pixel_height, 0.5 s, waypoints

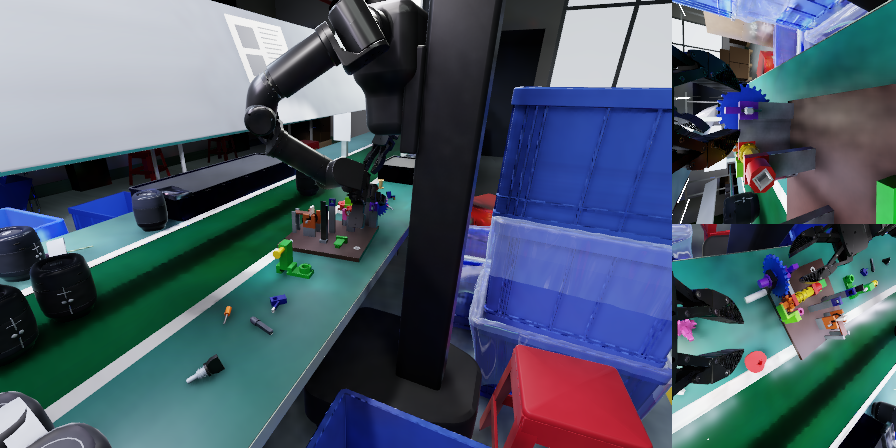R 145 342 1426, -44 82 -37, -64 1 77, 36. L 135 403 1194, 29 50 82, -94 0 33, 54. Camera 533, 0 38 92, 100 0 0

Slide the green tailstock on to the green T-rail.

R370170191500500500501 L369199152500495497502
